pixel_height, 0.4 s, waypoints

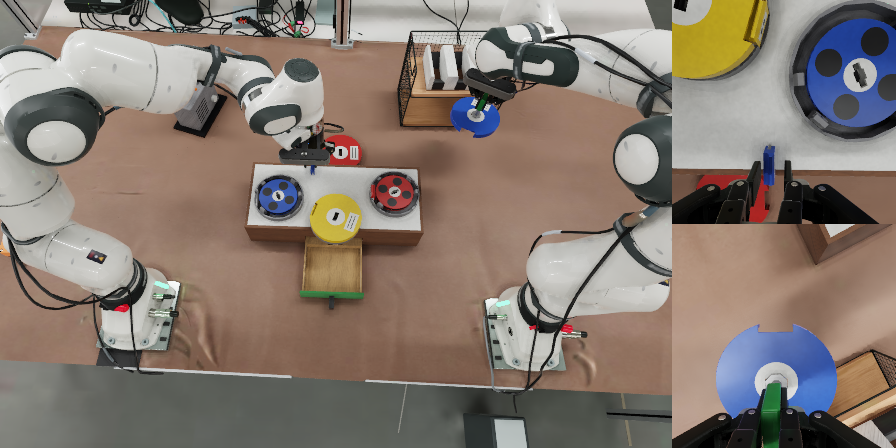R 413 885 750, -1 100 0, -88 0 47, 14. L -62 966 609, -1 100 0, -100 -1 2, 26. Camera 1116, 1 92 40, 100 -1 0

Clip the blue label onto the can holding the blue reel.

R481105230500500500487 L312162149500501499499
